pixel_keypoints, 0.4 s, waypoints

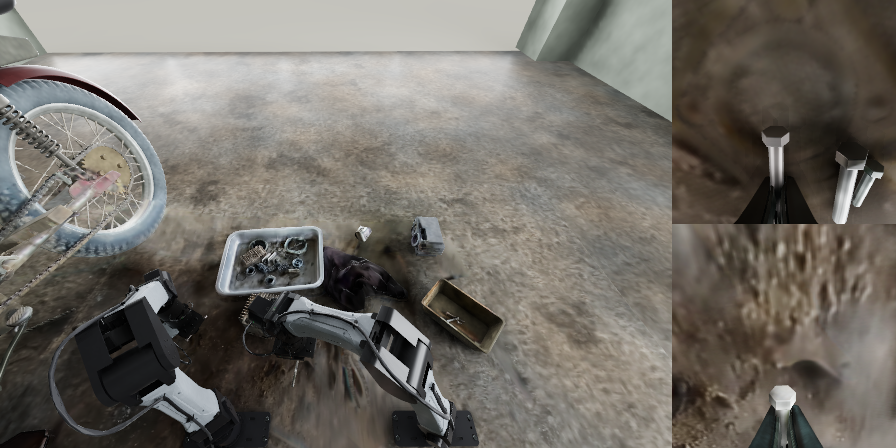R -101 355 714, 1 73 69, 99 6 -8, 6. L -431 321 798, 0 65 76, -89 -34 30, 5. Camera 825, 0 -66 -75

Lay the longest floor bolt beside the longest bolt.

R455673516457701512464702515 L342635504358657501362660504
